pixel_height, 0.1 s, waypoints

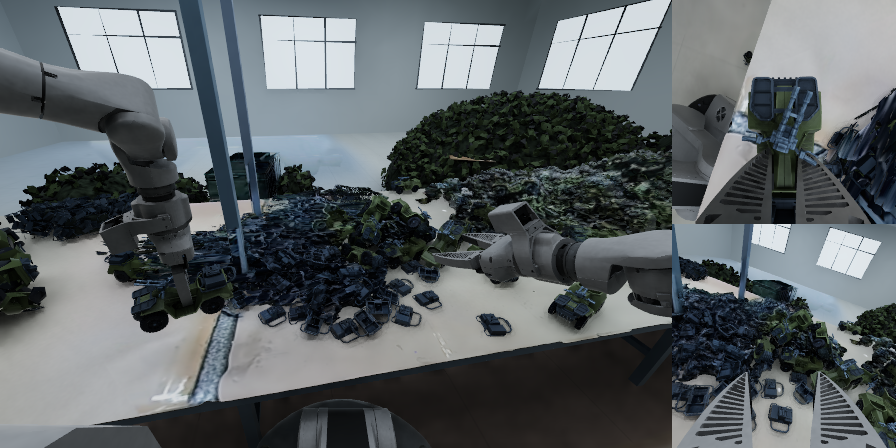R 275 339 538, -31 44 84, 84 -28 46, 85. L -331 414 463, -6 100 5, -49 -7 87, 29. Base. Camera 605, 0 46 89, 100 0 0

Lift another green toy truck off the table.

R463251258503509502501 L171296190498494500471 B499499500
